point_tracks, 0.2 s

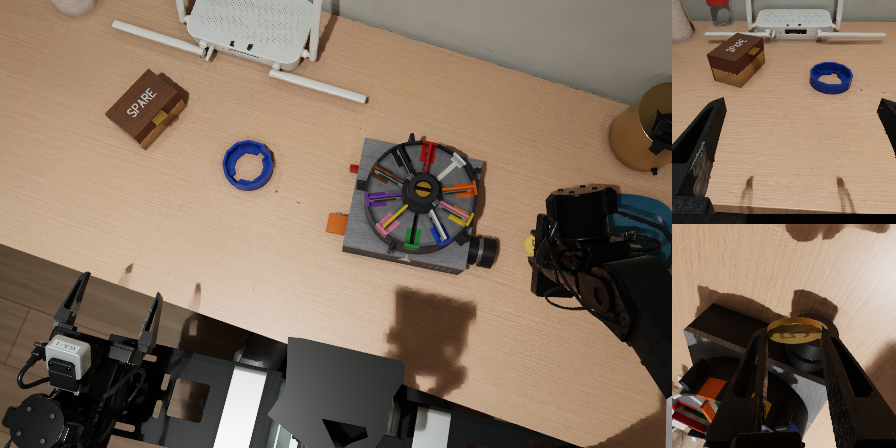R 280 32 840, -3 -14 99, -4 99 13, 31. L -279 88 773, 26 -92 29, 96 26 -4, 94. Camera 929, 0 -22 -98
0: (571.6, 263.7, 0.721)
1: (537.3, 228.5, 0.836)
2: (534.1, 264.3, 0.843)
10: (84.9, 384.4, 0.739)
11: (162.4, 303.5, 0.771)
12: (78.7, 280.1, 0.776)

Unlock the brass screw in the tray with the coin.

0: (553.2, 260.3, 0.705)
1: (522.9, 224.1, 0.818)
2: (524.4, 252.1, 0.826)
